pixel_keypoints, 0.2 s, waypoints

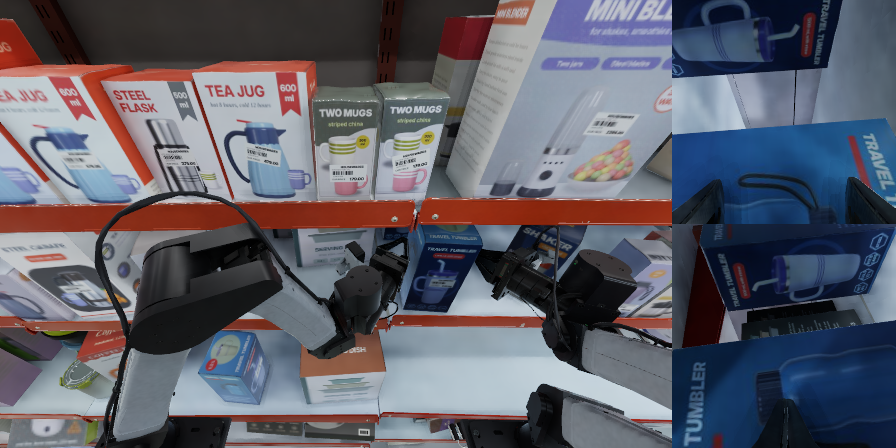R 293 57 525, -51 -47 72, -3 84 53, 0. L 140 62 544, 55 -58 61, 0 -73 -69, 60. Camera 883, -1 -77 -64

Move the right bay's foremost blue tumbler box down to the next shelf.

R696599504637539508634550507 L539602500567521496560559504
